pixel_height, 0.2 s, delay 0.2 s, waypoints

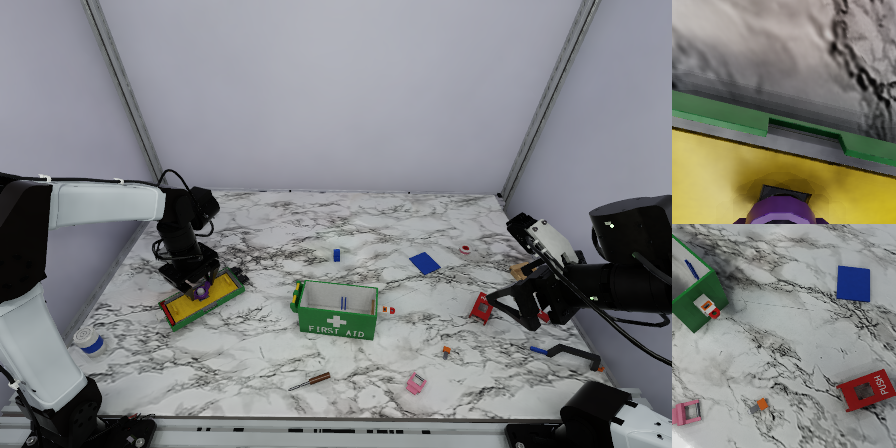R 286 406 335, -43 69 58, 81 1 59, 95. L -297 589 467, 1 100 0, 56 -1 83, 49. Camera 643, 1 65 76, 100 -1 0

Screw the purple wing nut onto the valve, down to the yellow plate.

R512285237501500500500 L200290051500597501456
